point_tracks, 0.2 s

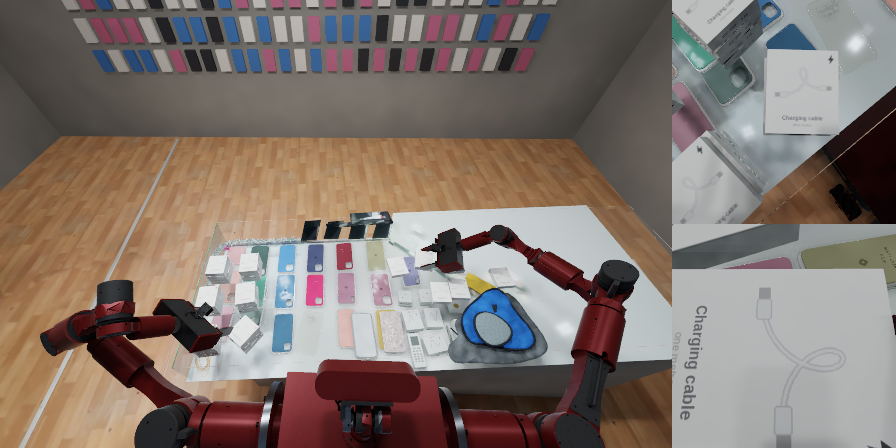R 351 138 1156, -66 37 65, 20 -75 63, 76. L -341 277 835, 32 24 92, 80 45 -40, 91. Camera 1017, -2 -65 -76
0: (452.7, 249.3, 1.078)
1: (424.6, 269.2, 1.126)
2: (424.7, 249.2, 1.186)
10: (183.2, 323.9, 0.725)
11: (229.5, 332.5, 0.813)
12: (204.5, 309.9, 0.857)

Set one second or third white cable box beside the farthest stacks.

0: (453.7, 247.5, 1.070)
1: (425.3, 265.9, 1.122)
2: (425.3, 248.9, 1.173)
10: (183.2, 323.9, 0.725)
11: (229.6, 332.5, 0.813)
12: (204.5, 309.9, 0.857)
